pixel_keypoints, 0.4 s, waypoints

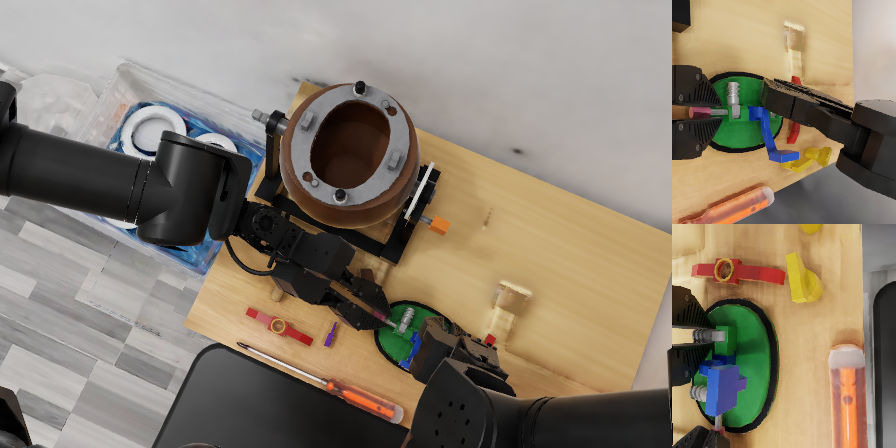R 157 153 843, 15 -9 98, -91 -41 10, 14. L 60 131 844, 67 51 54, -48 85 -20, 10. Camera 884, 0 -23 -97

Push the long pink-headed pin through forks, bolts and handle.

R611696500615661501601653499 L492586497546651498552633496
